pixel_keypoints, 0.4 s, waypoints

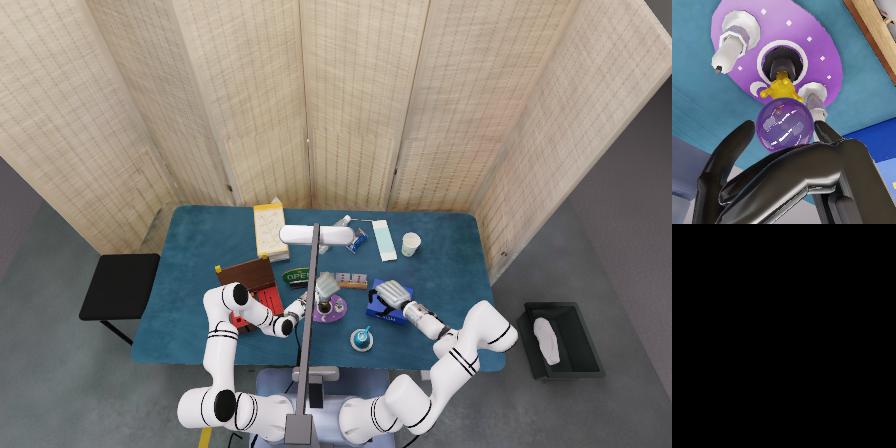R 132 288 1259, -67 61 42, -45 -78 43, 36, tips -24 100 116, -42 128 139, -43 79 93, -54 79 74, -68 84 61. L -41 272 1371, 15 69 71, 73 -56 39, 45, tips 33 89 124, 53 129 137, 49 78 87, 63 78 74, 72 83 55. Camera 1402, 2 -56 -83

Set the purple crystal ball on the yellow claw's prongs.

R564596500543637498533612502t500500500i500499500m500500500r500500500 L484580502494602500484614504t500500500i500500500
